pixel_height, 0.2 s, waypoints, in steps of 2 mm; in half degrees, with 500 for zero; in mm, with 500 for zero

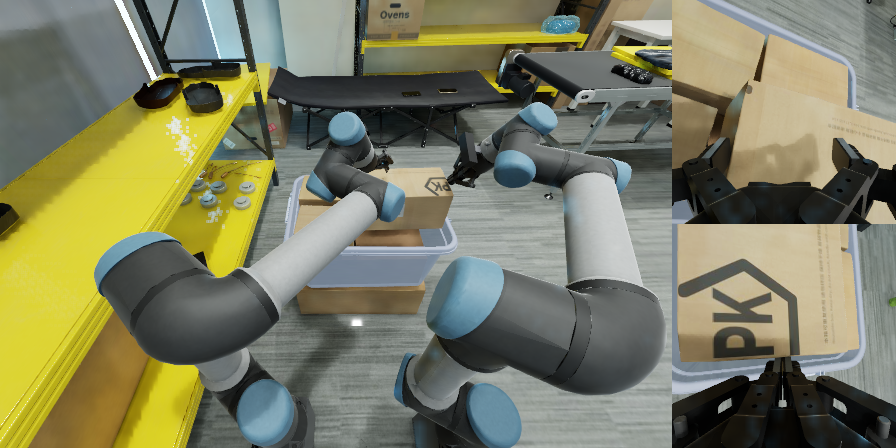R 357 528 699, -30 87 39, 4 -40 92, 1. L 106 516 707, 31 81 50, 89 -43 14, 85. Camera 1240, -1 72 69, 100 2 0

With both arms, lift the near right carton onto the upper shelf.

R451178360500498502499 L375174367500501498500
